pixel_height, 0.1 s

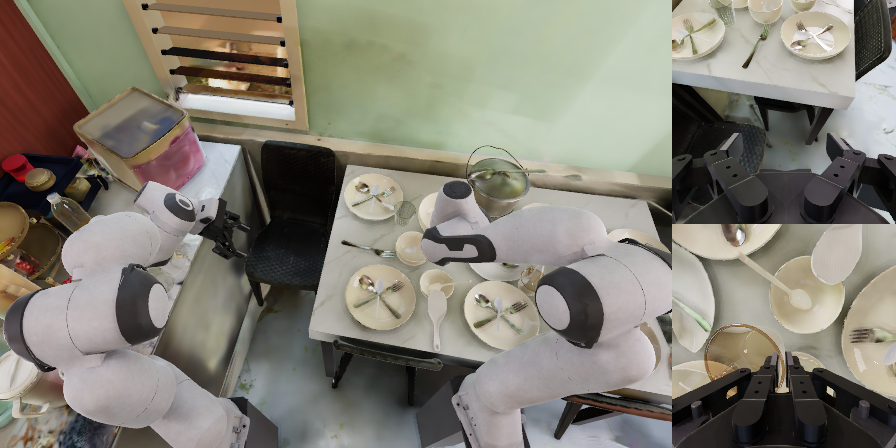R 310 1047 620, 6 100 5, -88 8 -46, 7. L -294 980 615, 64 77 2, 1 2 -100, 85. Camera 1152, -1 82 57, 100 1 0

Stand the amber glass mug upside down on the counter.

R428248119493504513493 L249241174501499492501
